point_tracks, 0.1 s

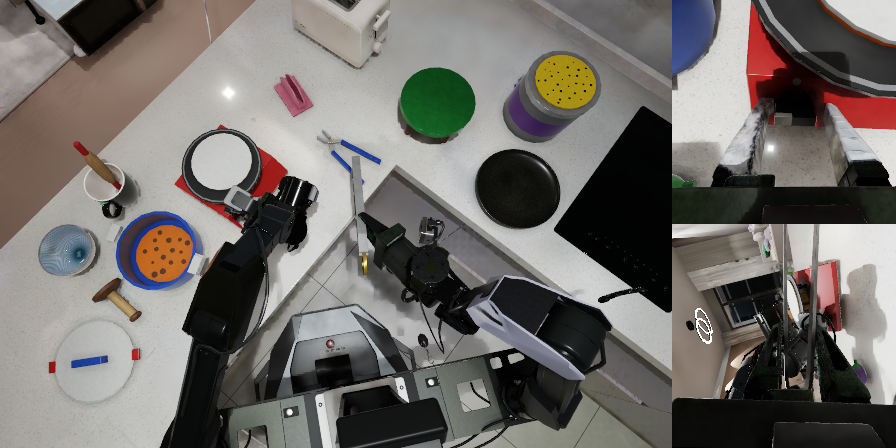R 53 -1 771, -63 -65 43, 2 54 84, 26. L -198 -28 906, -60 -21 77, 50 -85 16, 49. Camera 933, 0 -23 -97
0: (407.2, 266.6, 0.719)
1: (364.0, 216.8, 0.751)
2: (363.0, 229.8, 0.790)
10: (274.1, 222.6, 0.813)
11: (257.0, 199.0, 0.912)
12: (240.7, 224.7, 0.901)

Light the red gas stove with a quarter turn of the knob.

0: (407.1, 266.7, 0.719)
1: (363.9, 217.0, 0.752)
2: (362.9, 229.6, 0.789)
10: (277.4, 224.4, 0.800)
11: (260.1, 200.2, 0.899)
12: (243.3, 226.4, 0.888)
